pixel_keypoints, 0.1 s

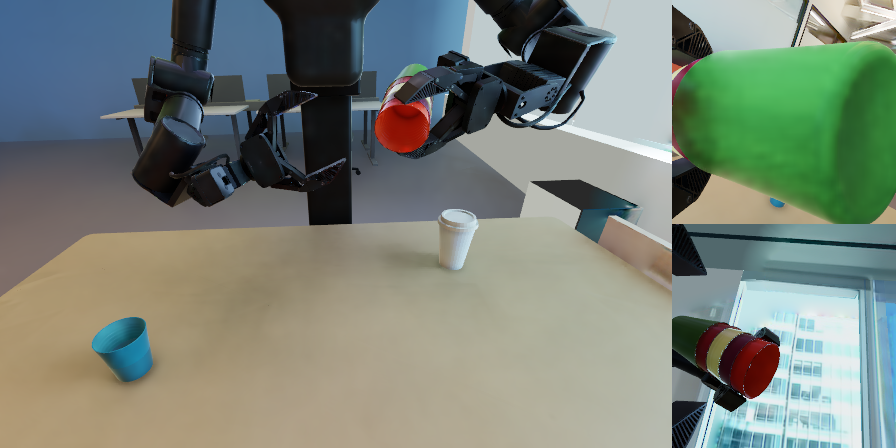R 6 -155 486, 90 -35 -25, 42 86 29, 103. L 88 -140 447, -89 37 -26, 6 66 75, 76. Camera 466, -3 -89 -45

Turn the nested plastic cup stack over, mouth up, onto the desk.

R454394517494281508533386519 L618298443545377456541290482
